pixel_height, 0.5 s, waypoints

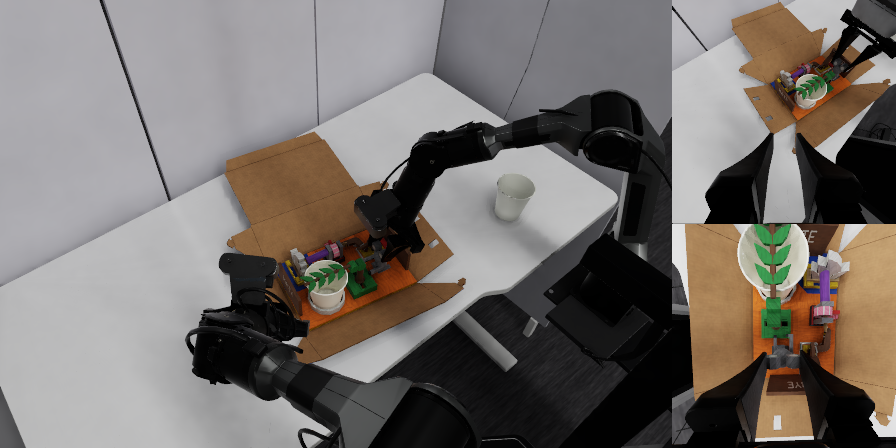R 85 794 612, -31 94 -15, -46 -1 89, 39. L -102 708 422, 9 77 64, 99 0 -14, 26. Camera 879, 0 76 64, 100 0 0

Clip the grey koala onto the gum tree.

R382249083499500498461 L267314170500500500501
